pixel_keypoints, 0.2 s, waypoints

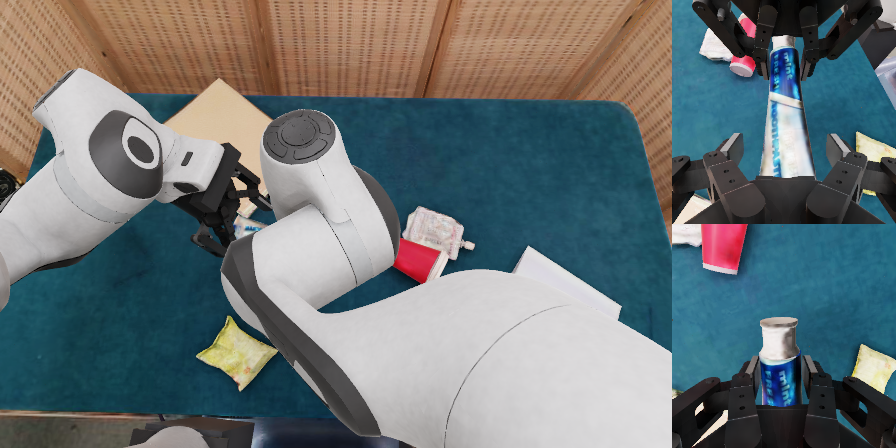R -35 40 710, 0 38 93, -29 89 -36, 36. L -129 8 704, 55 47 69, -28 88 -38, 74. Camera 861, 0 -37 -93

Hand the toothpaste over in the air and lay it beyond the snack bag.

R475495500481529491477546509 L374464518420557518438479515
